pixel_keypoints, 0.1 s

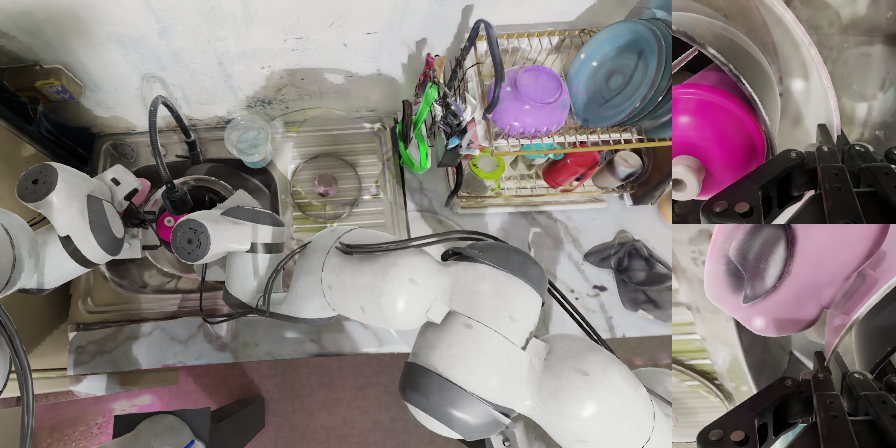R -218 2 972, 2 -7 100, -100 -2 2, 8. L -456 2 963, 1 19 98, -100 3 1, 6. Camera 1101, 0 -31 -95

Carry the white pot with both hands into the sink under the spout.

R394507540411502535404501535 L283487540305504535313503536
